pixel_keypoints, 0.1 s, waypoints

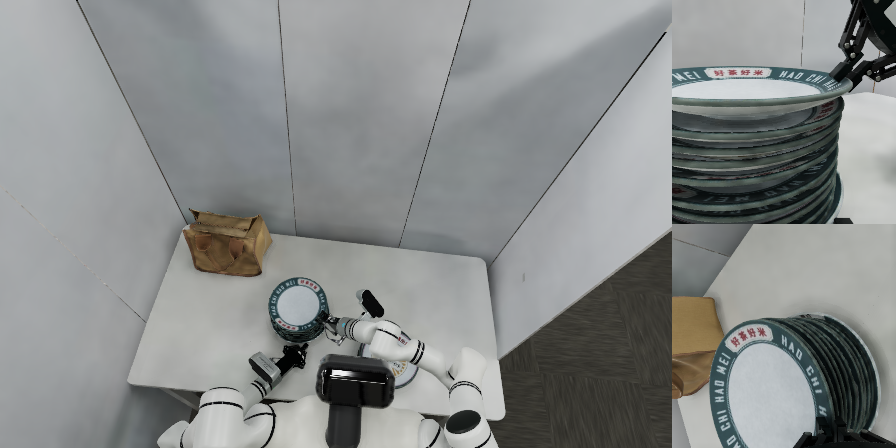R -50 304 1277, -53 8 84, 59 75 30, 8. L -102 406 1347, 61 -40 68, 76 55 -35, 0. Camera 1387, 2 -54 -84

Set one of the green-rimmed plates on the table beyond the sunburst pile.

R509654492485642494489648492 L444717500473687499466679501
